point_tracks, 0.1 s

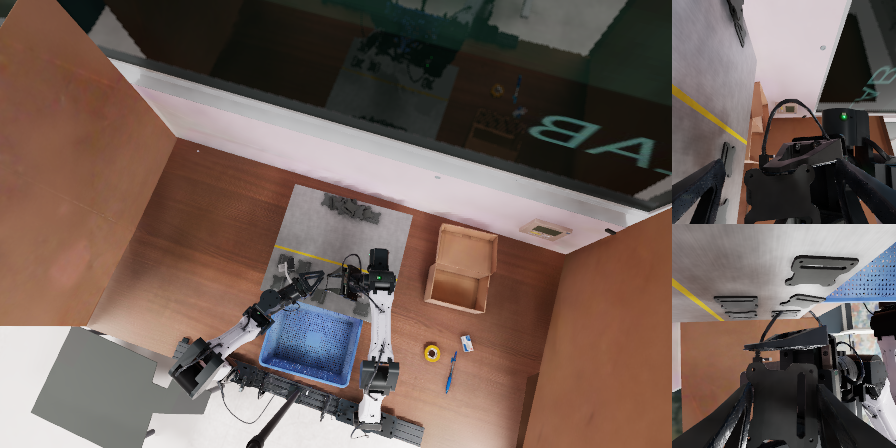R -20 186 1247, -86 7 51, -12 94 -33, 42. L -48 164 1253, 86 -48 19, 5 -29 -96, 70. Camera 1475, -1 -27 -96
0: (363.4, 283.1, 1.186)
1: (330.8, 273.4, 1.257)
2: (328.3, 292.7, 1.237)
10: (287.7, 295.1, 1.230)
11: (321.1, 273.3, 1.210)
12: (320.7, 277.9, 1.296)

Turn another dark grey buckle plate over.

0: (368.8, 281.2, 1.185)
1: (335.5, 277.2, 1.252)
2: (335.4, 283.5, 1.249)
10: (283.0, 295.8, 1.229)
11: (316.6, 274.2, 1.209)
12: (316.5, 279.2, 1.295)
